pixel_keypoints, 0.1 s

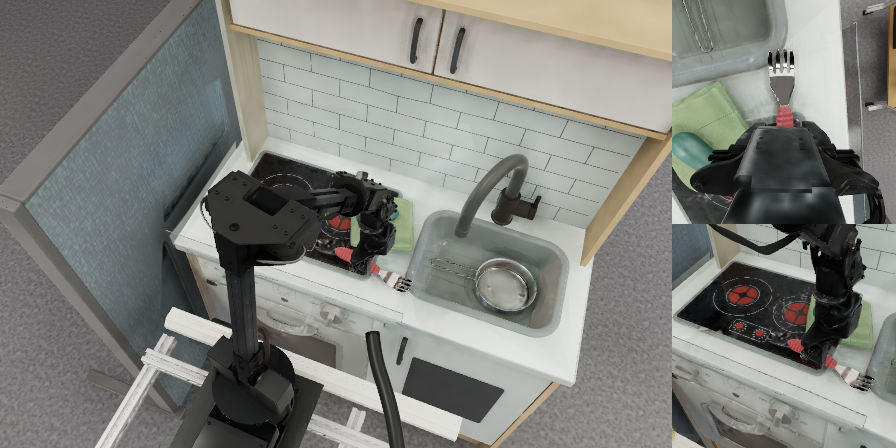R 51 51 883, 0 56 83, -54 70 -47, 33. Camera 859, 0 -57 -82

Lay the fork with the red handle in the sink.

R536490517541536515522576511
